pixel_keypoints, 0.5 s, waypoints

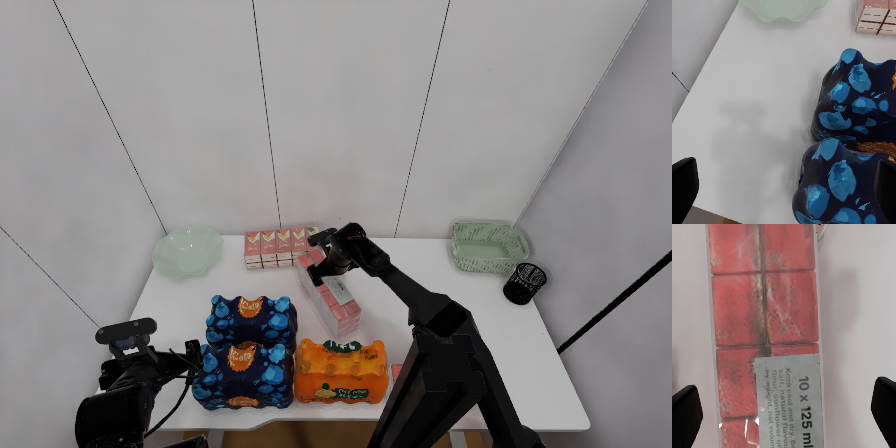R -11 132 916, -18 45 87, 87 -34 36, 93. L -316 238 620, -23 4 97, 96 -17 24, 99. Camera 891, 3 -70 -72

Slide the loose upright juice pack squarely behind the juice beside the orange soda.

R503548496475587492513560499 L308734500365681501291708499
